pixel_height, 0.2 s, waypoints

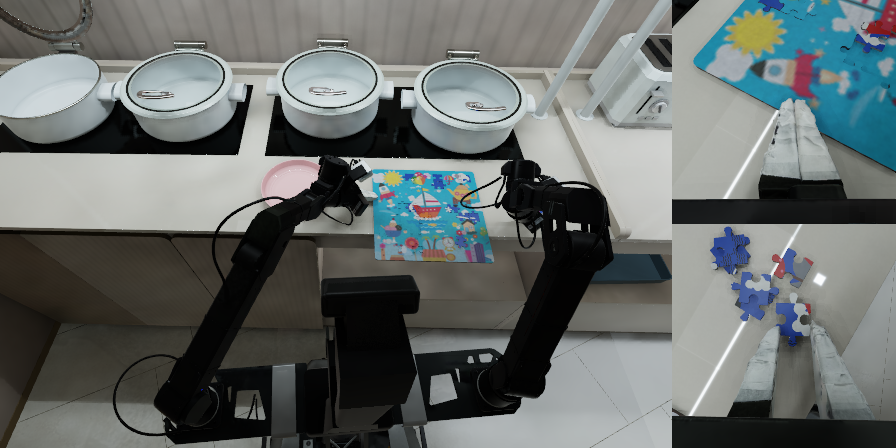R 515 780 533, 59 75 31, 46 0 -89, 26. L 109 794 610, 76 50 40, 46 1 -89, 0. Camera 809, 0 84 55, 100 0 0

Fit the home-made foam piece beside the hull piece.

R511214036500475500494 L374196015499499501500
